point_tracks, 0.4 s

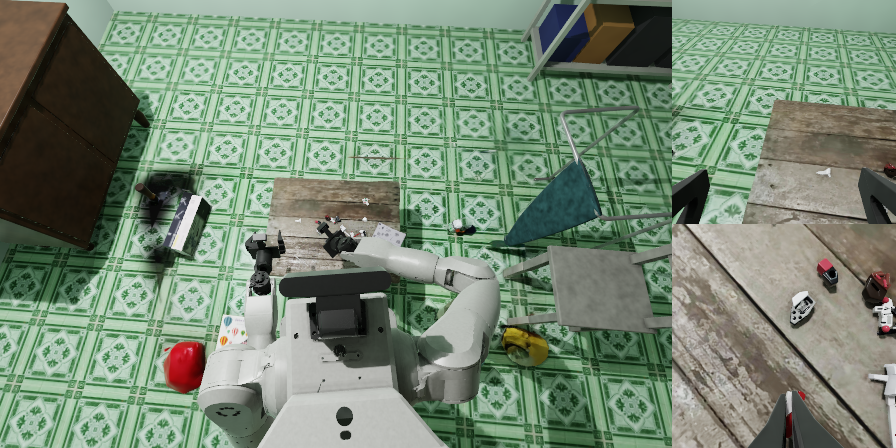R -30 75 1378, -38 -7 92, 70 -67 24, 4. L -255 37 1196, -4 -76 65, 100 -5 0, 89. Camera 1391, -1 -34 -94
0: (339.8, 244.9, 1.267)
1: (327.0, 243.3, 1.375)
2: (331.0, 239.5, 1.380)
10: (264.1, 260.8, 1.119)
11: (282.1, 233.2, 1.196)
12: (252.8, 234.7, 1.196)

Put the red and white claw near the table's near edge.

0: (351.5, 257.7, 1.251)
1: (339.6, 252.8, 1.362)
2: (343.4, 250.1, 1.366)
10: (264.1, 260.8, 1.119)
11: (282.1, 233.2, 1.196)
12: (252.9, 234.6, 1.196)
